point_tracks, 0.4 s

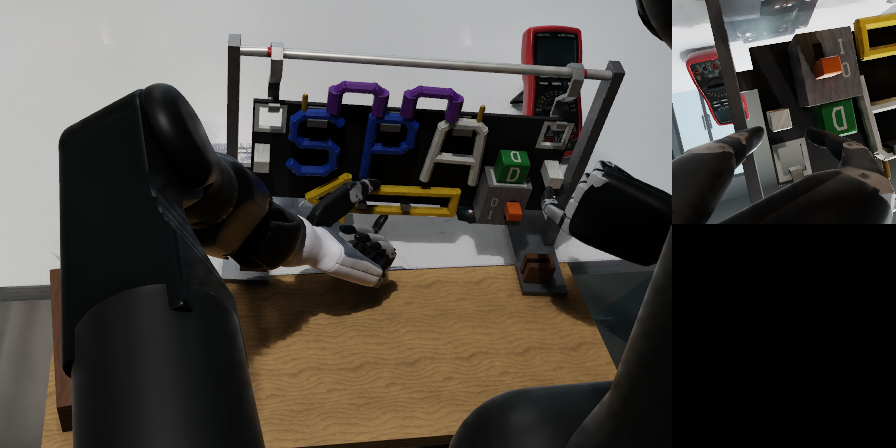R 250 -35 900, -30 -40 87, -93 -7 -35, 30, tips -6 87 169, -6 140 177, -16 96 119, -34 97 119, -51 98 109. L 51 -26 957, 65 -60 47, 21 73 64, 43, tips -14 88 171, -15 153 177, 1 103 122, 22 107 121, 38 110 118. Camera 719, 10 -71 -70
0: (631.2, 238.0, 0.796)
1: (583.6, 194.0, 0.909)
2: (545.1, 190.0, 0.891)
3: (-0.006, 0.087, 0.169)
4: (-0.006, 0.140, 0.177)
5: (-0.016, 0.096, 0.119)
6: (-0.034, 0.097, 0.119)
7: (-0.051, 0.098, 0.109)
10: (311.4, 266.2, 0.901)
11: (384.5, 221.8, 0.977)
12: (375.0, 181.4, 0.937)
13: (-0.014, 0.088, 0.171)
14: (-0.015, 0.153, 0.177)
15: (0.001, 0.103, 0.122)
16: (0.022, 0.107, 0.121)
17: (0.038, 0.110, 0.118)

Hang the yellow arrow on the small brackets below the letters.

0: (631.1, 238.1, 0.796)
1: (585.0, 194.3, 0.910)
2: (543.3, 190.0, 0.890)
10: (309.8, 272.9, 0.905)
11: (379.7, 216.6, 0.970)
12: (376.7, 203.6, 0.957)
